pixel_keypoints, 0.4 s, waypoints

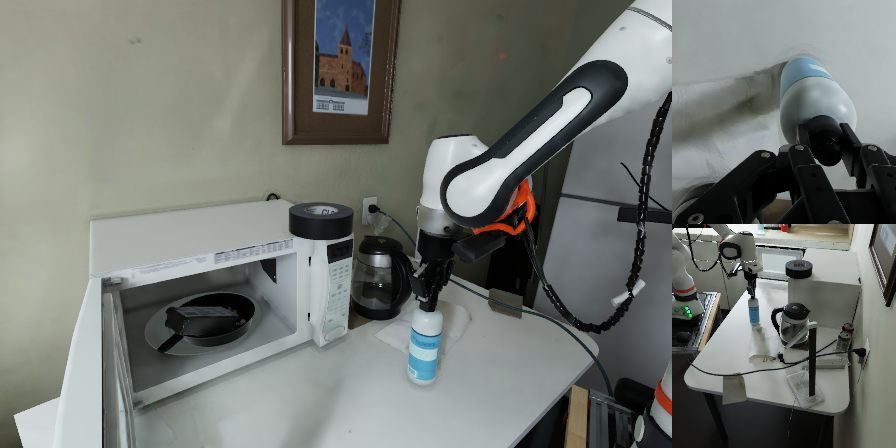R 198 169 696, -4 95 30, -74 17 -65, 28. Camera 551, 4 -95 -30

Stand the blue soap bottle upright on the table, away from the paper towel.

R601525488597602475592607500
